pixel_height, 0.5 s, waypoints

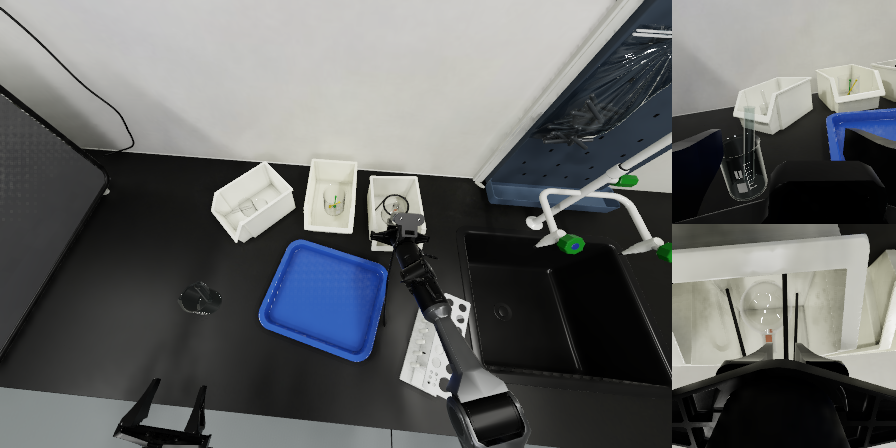R 180 660 335, -4 51 86, -100 -9 1, 22. L -310 592 -74, 17 -1 99, 98 14 -17, 86. Camera 776, 1 89 45, 100 -1 0

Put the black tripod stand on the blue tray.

R391222098500500499499
